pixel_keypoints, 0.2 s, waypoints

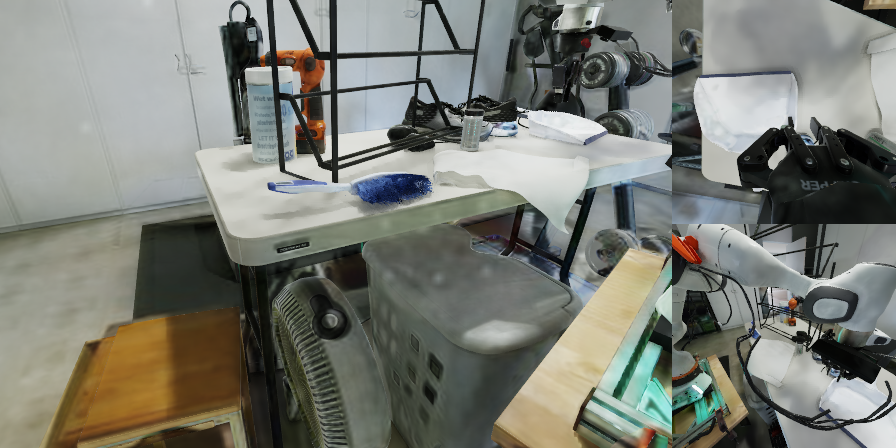R 631 -353 1025, 1 90 43, -77 28 -57, 35. Camera 253, -1 -90 -43

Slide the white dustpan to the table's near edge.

R734248504727316504719319504
